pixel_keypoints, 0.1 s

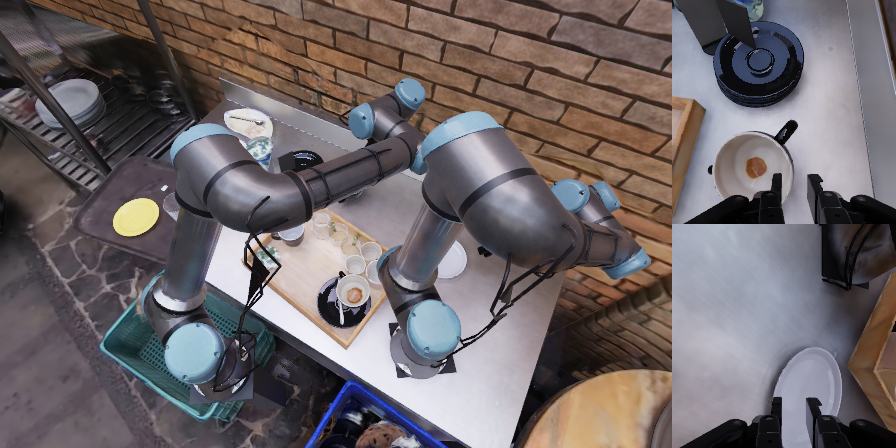R 422 77 1011, -62 45 65, -78 -27 -56, 23. L 85 -203 1120, -30 35 89, 51 -73 46, 25. Camera 1000, -2 -51 -86

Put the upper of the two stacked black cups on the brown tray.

R689513500651542498645539502 L542373502529399500524410504
